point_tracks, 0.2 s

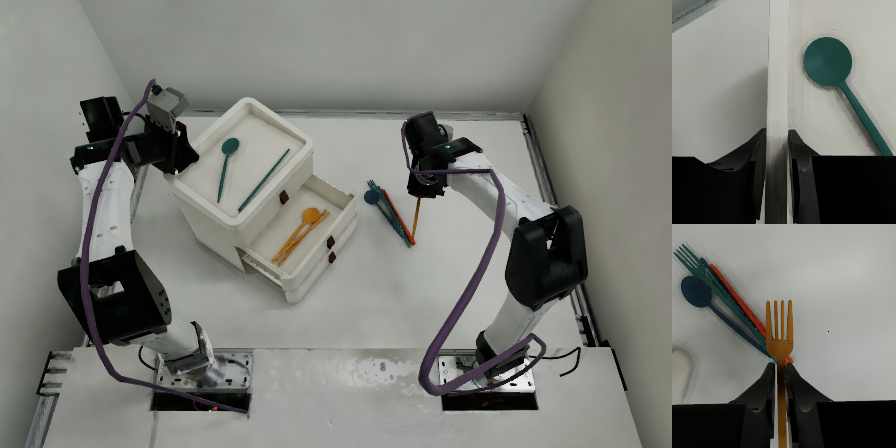R 198 -77 985, 11 -1 99, 98 19 -11, 5. L -307 -151 887, 48 -35 81, 83 48 -28, 16. Camera 964, 2 -50 -87
0: (425.8, 187.4, 0.866)
1: (415.2, 190.2, 0.986)
2: (426.0, 192.2, 0.984)
10: (142.2, 165.8, 0.790)
11: (196.7, 155.9, 0.881)
12: (184.3, 148.5, 0.892)

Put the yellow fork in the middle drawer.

0: (415.0, 186.7, 0.856)
1: (406.5, 189.1, 0.976)
2: (415.0, 191.0, 0.974)
10: (142.2, 165.8, 0.790)
11: (194.0, 154.3, 0.884)
12: (187.1, 150.1, 0.889)
